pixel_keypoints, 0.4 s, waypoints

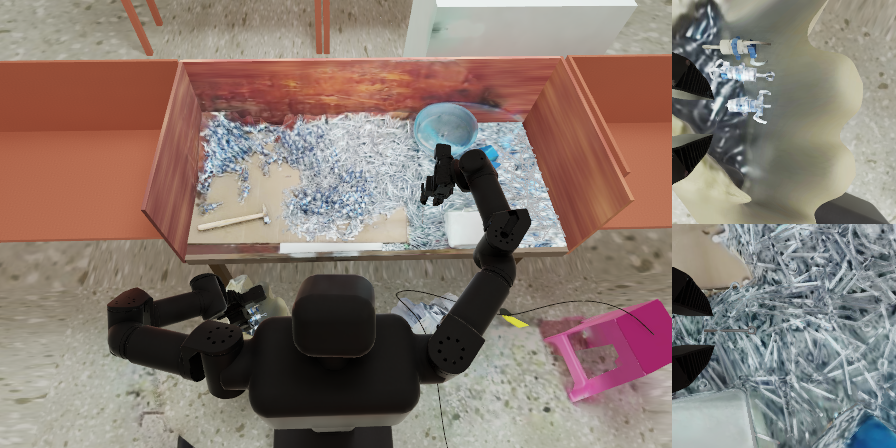R 328 -79 1358, 1 33 95, 99 13 -5, 24. L -322 366 1441, 18 51 84, 40 74 -54, 30. Camera 1251, 1 -50 -87

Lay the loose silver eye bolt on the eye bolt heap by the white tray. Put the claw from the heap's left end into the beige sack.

R601445500588465500598468500 L396617441412642448409627444
